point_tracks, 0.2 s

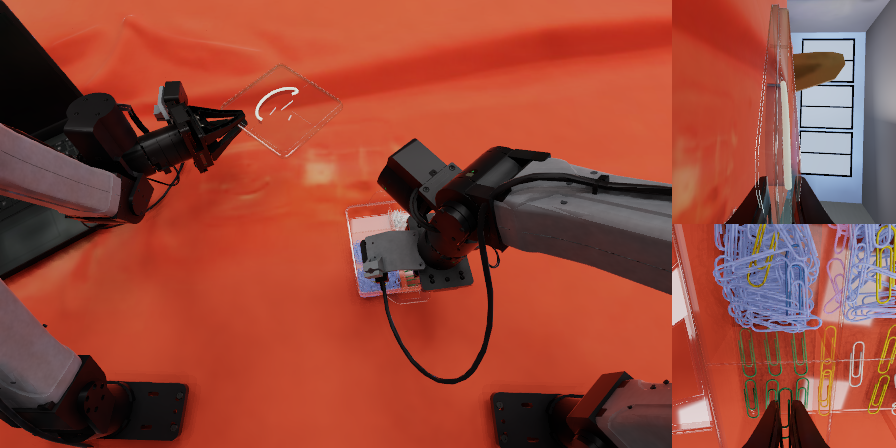R 136 65 537, 2 38 93, -12 -92 37, 7. L -159 -166 566, 85 -45 29, 6 -45 -89, 14. Camera 565, -1 -40 -92
0: (446.6, 240.5, 0.426)
1: (427.0, 275.4, 0.532)
2: (423.1, 258.2, 0.542)
10: (162.9, 149.3, 0.531)
11: (234.7, 112.7, 0.551)
12: (238.7, 127.6, 0.581)

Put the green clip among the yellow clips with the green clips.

0: (441.9, 247.1, 0.444)
1: (424.2, 279.8, 0.550)
2: (420.9, 265.6, 0.559)
10: (162.9, 149.3, 0.531)
11: (235.1, 113.8, 0.553)
12: (238.4, 126.3, 0.578)
